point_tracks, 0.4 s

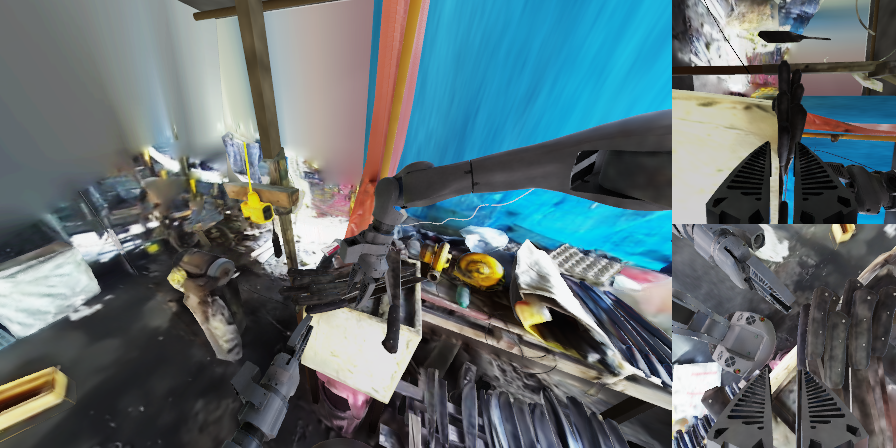R 56 223 592, -25 88 40, -39 -47 79, 46. L -82 299 574, 33 -41 85, 2 -90 -44, 36. Base. Camera 563, 0 -87 -50
0: (366.8, 265.6, 0.544)
1: (359.7, 305.6, 0.566)
2: (349.7, 289.0, 0.618)
10: (286.3, 366.7, 0.472)
11: (308.0, 318.3, 0.562)
12: (308.7, 330.9, 0.587)
base: (0.000, 0.000, 0.000)

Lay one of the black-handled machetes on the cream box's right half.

0: (367.3, 265.9, 0.544)
1: (360.4, 306.0, 0.566)
2: (350.2, 289.2, 0.619)
10: (287.2, 365.8, 0.475)
11: (308.6, 317.8, 0.565)
12: (309.3, 330.3, 0.590)
base: (0.000, 0.000, -0.001)
